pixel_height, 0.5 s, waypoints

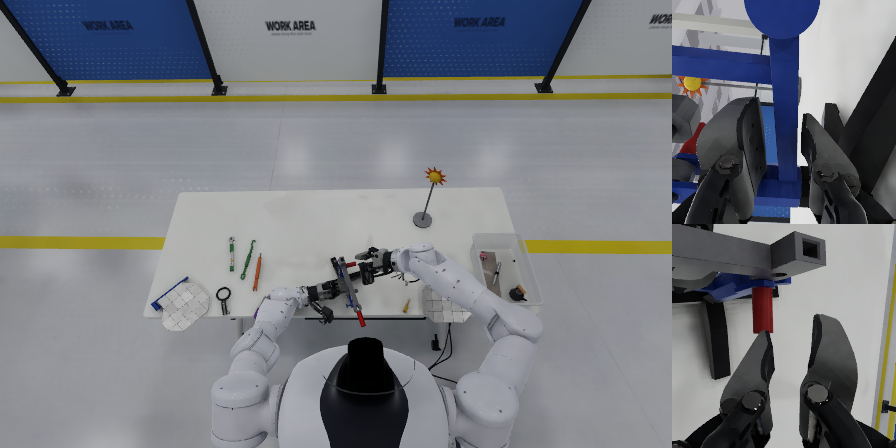R 51 1145 603, -77 56 29, -20 -65 74, 24. L 8 1268 556, 98 0 20, 3 99 -13, 23. Camera 1335, -2 84 55, 100 3 0

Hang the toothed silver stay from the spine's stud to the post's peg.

R359263183477530522505 L331286083490489498501
